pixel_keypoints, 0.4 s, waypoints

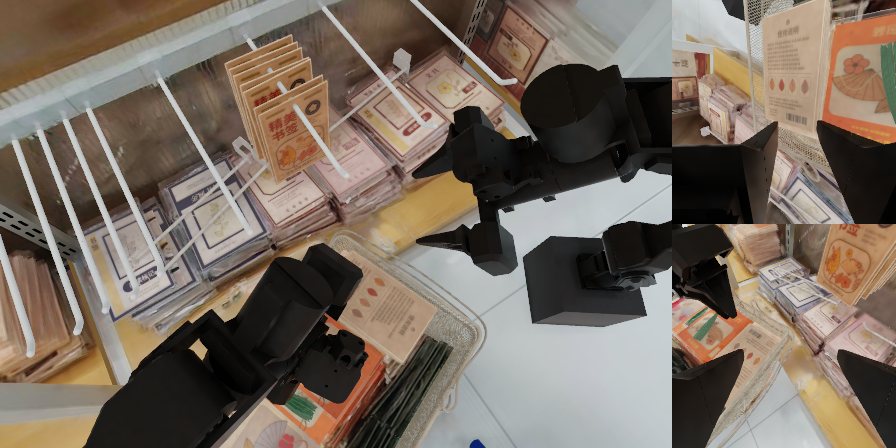R 107 -22 476, -76 25 60, 2 -91 41, 86. L -12 105 500, 41 -10 91, -45 84 29, 35. Camera 680, -1 -40 -92

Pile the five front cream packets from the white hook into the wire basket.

R691424500591537498585415502 L398794340467727369467655373
